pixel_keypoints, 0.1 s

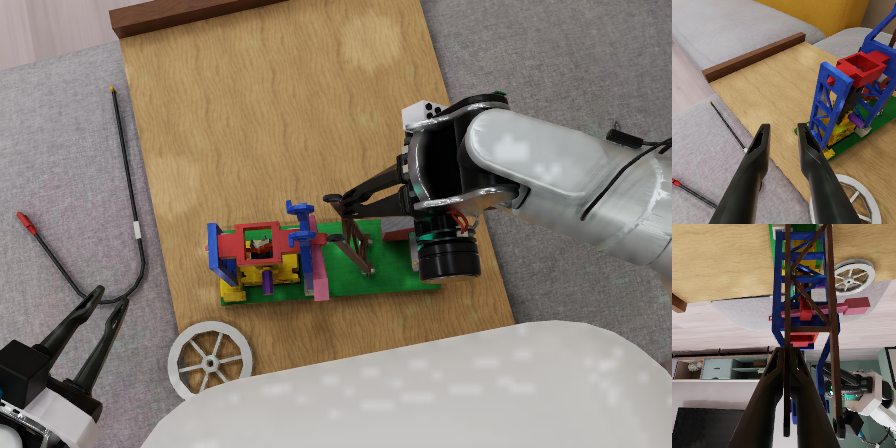R 11 -14 590, -65 21 73, 8 98 -20, 3. L -193 68 605, 41 -76 50, 90 43 -8, 18. Camera 781, 0 -20 -98

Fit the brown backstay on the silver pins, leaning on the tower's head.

R620418497509458499510493500 L184814500292635500254606500
